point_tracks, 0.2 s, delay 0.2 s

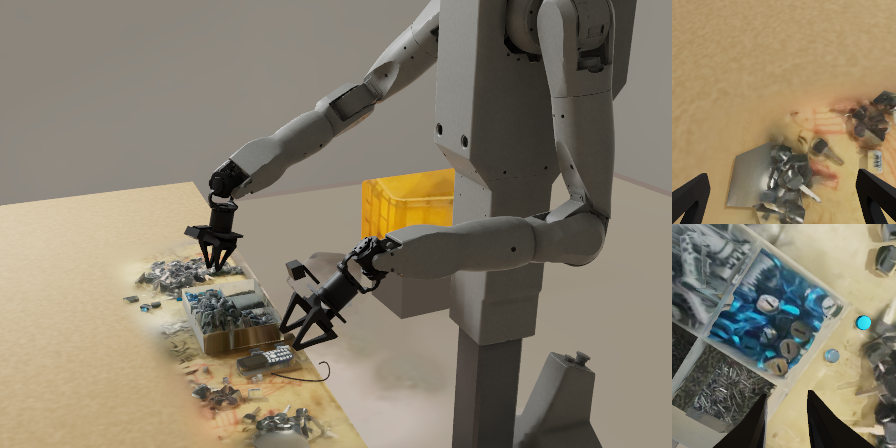R -306 104 1958, -18 97 16, -81 -24 53, 25. L -81 206 1439, -72 68 -10, -30 -19 93, 89. Base. Head 0 57. Camera 874, 0 -94 -34
0: (221.7, 219.1, 1.939)
1: (220.7, 267.8, 1.946)
2: (207.6, 263.0, 1.970)
10: (339.0, 290.7, 1.451)
11: (284.8, 326.3, 1.490)
12: (299.7, 345.4, 1.388)
base: (0.000, 0.000, 0.000)
head: (0.000, 0.994)

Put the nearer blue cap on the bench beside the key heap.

0: (209.1, 230.3, 1.981)
1: (214.1, 277.3, 1.996)
2: (200.5, 273.7, 2.018)
10: (339.0, 290.7, 1.451)
11: (284.9, 326.4, 1.490)
12: (299.7, 345.4, 1.388)
